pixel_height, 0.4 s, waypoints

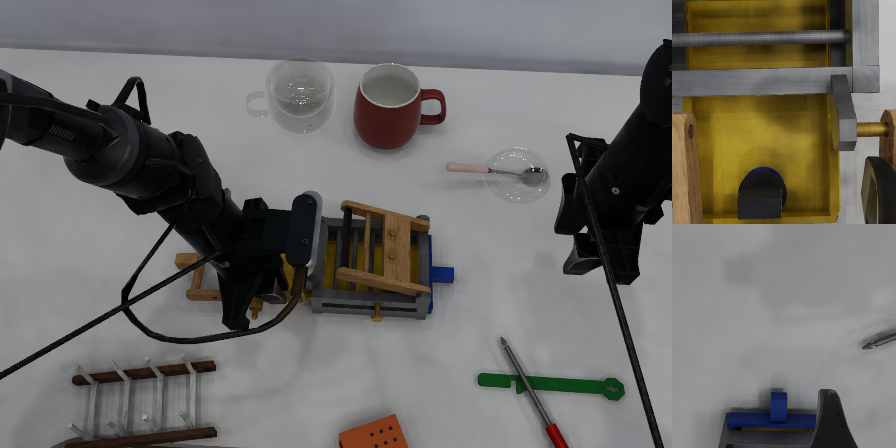R 235 539 316, -10 100 0, -2 0 -100, 39. L -66 634 314, 34 94 -4, -8 -1 -100, 7. Camera 694, 0 84 54, 100 0 0

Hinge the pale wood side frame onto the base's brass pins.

R574247154500500500501 L276290062501499500493
